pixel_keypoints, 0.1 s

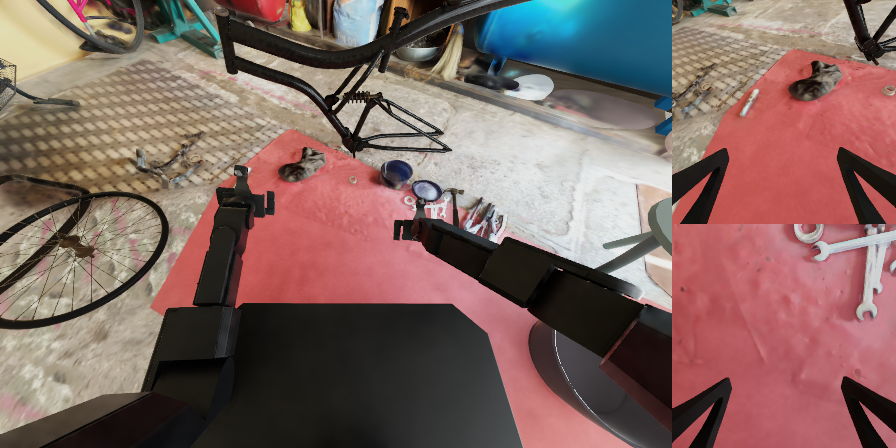R 266 32 761, 3 11 99, 100 8 -4, 99. L -248 -91 634, -10 -49 87, 99 6 15, 99. Base. Camera 770, 0 -49 -87

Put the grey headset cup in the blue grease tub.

R587509500557511500591515500 L406480500 B510498507
